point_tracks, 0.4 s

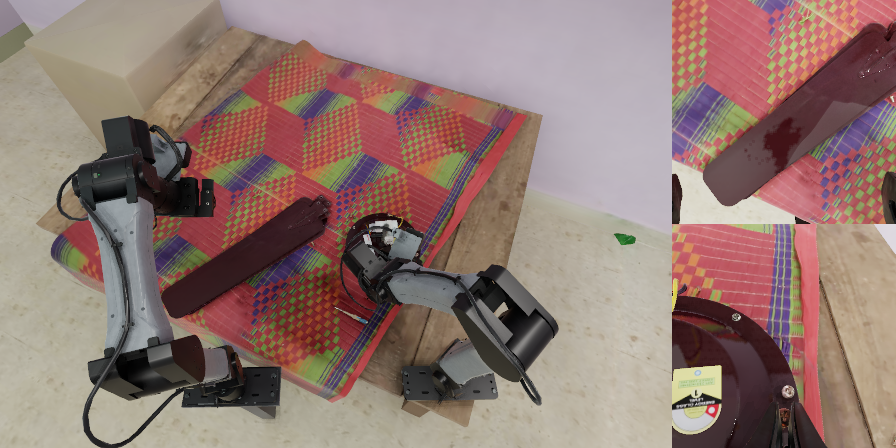R 181 76 931, 51 -31 80, 84 36 -40, 7. L -288 -42 739, 1 5 100, 100 -1 -1, 98. Camera 923, -2 -53 -85
0: (391.1, 276.4, 0.835)
1: (405.7, 253.4, 0.937)
2: (416.1, 257.8, 0.926)
10: (155.9, 194.1, 0.619)
11: (216.5, 201.9, 0.738)
12: (154.9, 202.6, 0.739)

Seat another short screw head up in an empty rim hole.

0: (390.4, 282.4, 0.836)
1: (407.2, 256.6, 0.933)
2: (415.5, 259.7, 0.923)
10: (155.9, 194.1, 0.619)
11: (216.5, 201.9, 0.738)
12: (155.0, 202.6, 0.739)
